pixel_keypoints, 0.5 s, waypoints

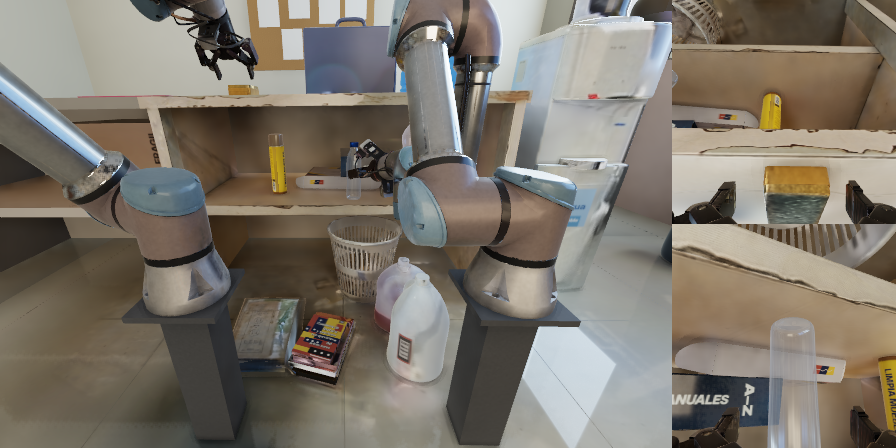R 91 -177 1011, -38 -5 93, -92 16 -36, 88. L -285 -419 816, 3 42 91, -100 1 3, 87. Camera 333, -1 -92 -38

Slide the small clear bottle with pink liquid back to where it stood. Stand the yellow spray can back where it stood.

R548418477544423479517427483 L384239472381298480422297479
